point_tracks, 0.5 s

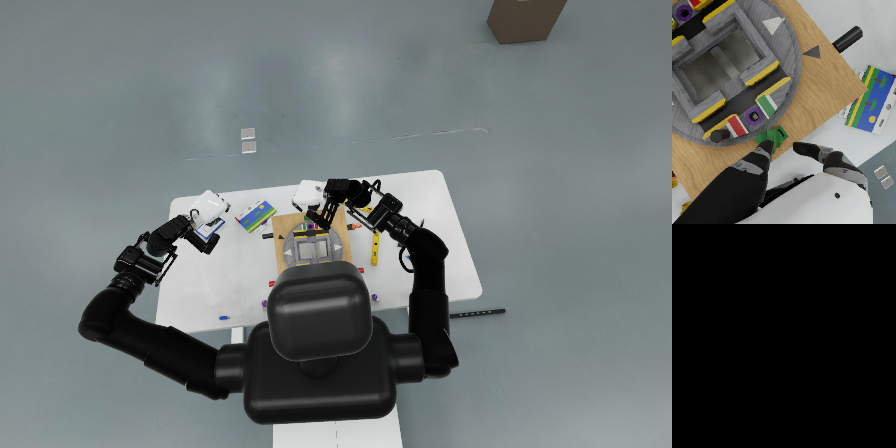R -104 -37 1133, -17 52 84, -88 -46 10, 17, tips -3 144 197, -3 166 211, -19 118 166, -41 123 160, -62 131 156. L -370 -28 1136, 10 18 98, 61 -79 8, 25, tips 13 120 201, 14 165 216, 27 115 170, 49 119 164, 70 124 158. Camera 1151, -1 -49 -87
0: (308.1, 190.7, 1.033)
1: (309.1, 215.3, 1.131)
2: (299.3, 210.2, 1.135)
3: (-0.003, 0.144, 0.197)
4: (-0.003, 0.166, 0.211)
5: (-0.019, 0.118, 0.166)
6: (-0.041, 0.123, 0.160)
7: (-0.062, 0.131, 0.156)
10: (206.4, 207.4, 1.018)
11: (227.6, 210.1, 1.138)
12: (218.9, 220.9, 1.134)
13: (0.013, 0.120, 0.201)
14: (0.014, 0.165, 0.216)
15: (0.027, 0.115, 0.170)
16: (0.049, 0.119, 0.164)
17: (0.070, 0.124, 0.158)

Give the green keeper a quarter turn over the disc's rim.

0: (309.1, 192.5, 1.039)
1: (309.5, 216.7, 1.137)
2: (300.4, 211.9, 1.140)
10: (206.4, 207.4, 1.018)
11: (228.1, 209.5, 1.138)
12: (218.4, 221.5, 1.134)
13: (0.013, 0.121, 0.201)
